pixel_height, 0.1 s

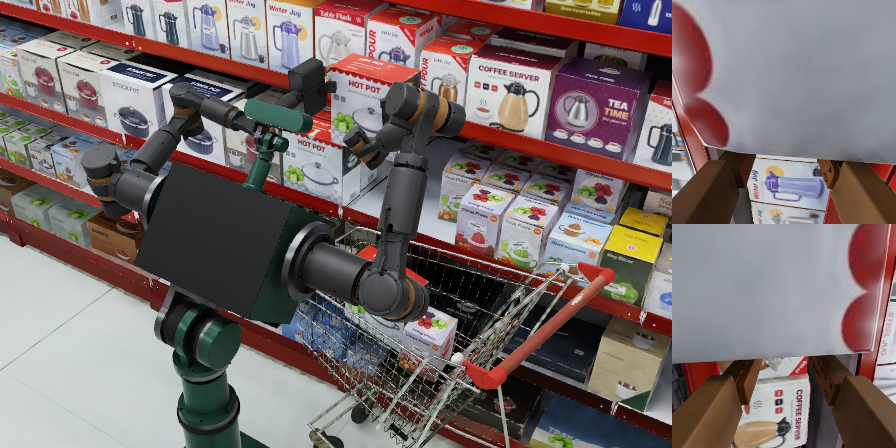R 184 792 1745, 34 -17 93, -10 -98 -15, 30. L -9 794 1874, 61 -10 78, 5 99 9, 32. Base. Head 0 30. Camera 1237, 0 56 83, 100 0 0

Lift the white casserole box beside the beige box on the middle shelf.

R406092446500500500499 L331073443500500500499 B500500500
